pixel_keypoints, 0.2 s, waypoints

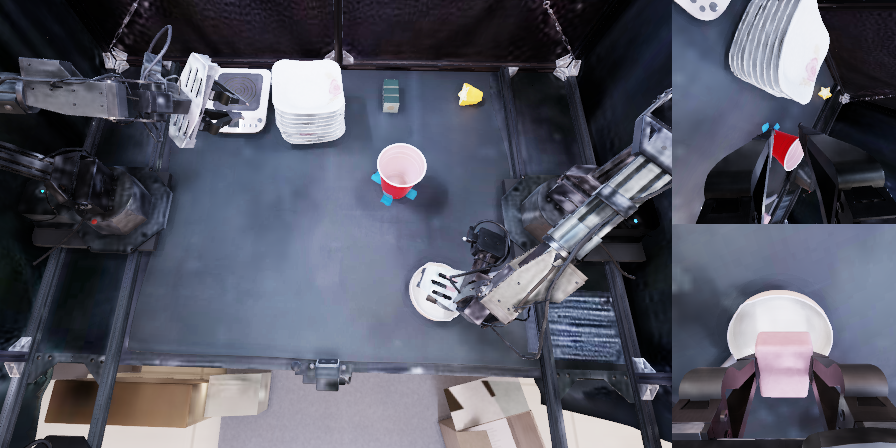R 206 129 723, -4 11 99, -92 -39 1, 35. L -176 -211 693, 56 -20 80, 46 -73 -51, 19. Camera 805, -1 -35 -94

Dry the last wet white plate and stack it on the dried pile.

R631609505612604505603598504 L345323500407315502400339498
